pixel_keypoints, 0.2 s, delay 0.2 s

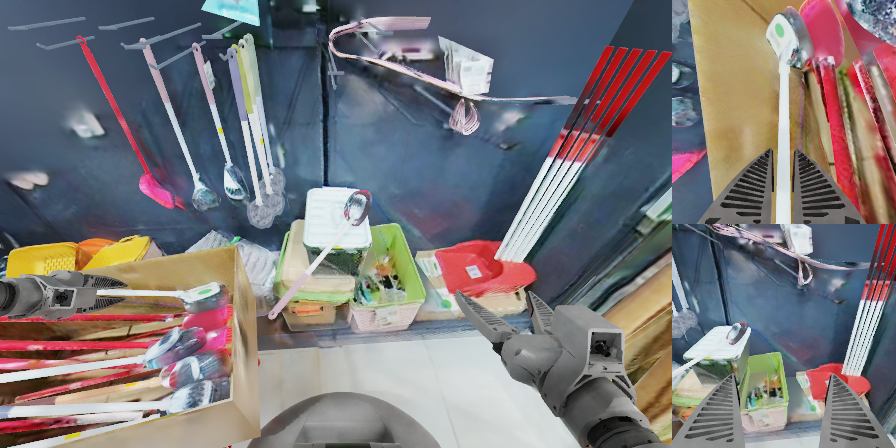R 295 137 504, 3 -33 94, 100 1 -3, 119. L -577 182 721, 11 21 97, -4 98 -21, 26. Base. Camera 825, 0 -75 -66

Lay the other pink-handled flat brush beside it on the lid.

L238603501285607505286595497 B500500500
